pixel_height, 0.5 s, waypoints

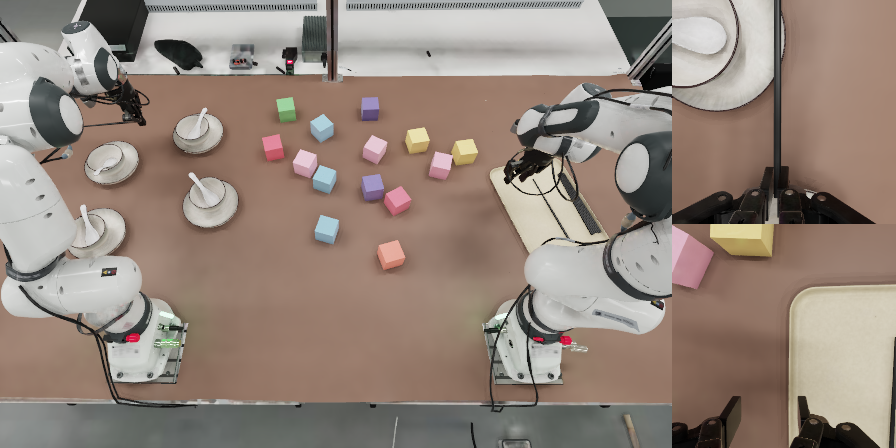R 551 987 656, -13 99 -3, 96 13 24, 48. L -649 993 892, 3 100 1, -10 -1 100, 5. Camera 1119, 0 89 45, 100 0 0

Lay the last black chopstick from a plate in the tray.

R468165145497509514501 L197133132515552501495
